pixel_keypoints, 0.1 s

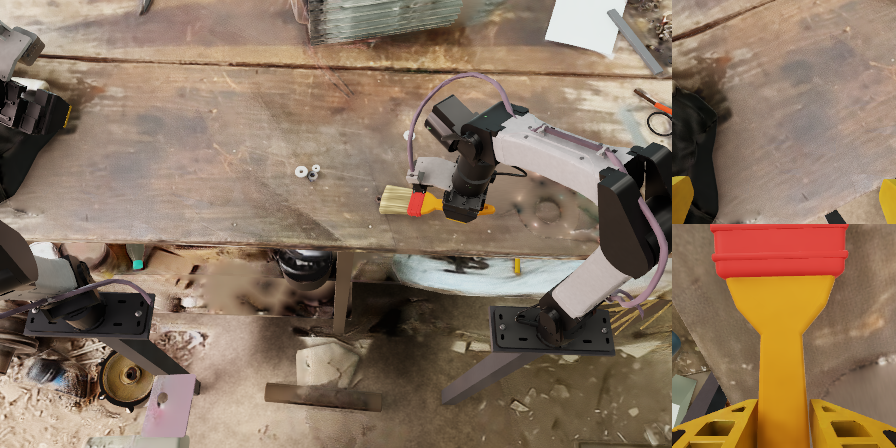R 220 -34 1053, -1 41 91, 29 -87 40, 24. L -461 -191 902, 25 -9 96, 89 40 -20, 94. Camera 1011, 2 -40 -92

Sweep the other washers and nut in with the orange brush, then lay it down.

R609415514597472517600457508 L140300500232336499172294500
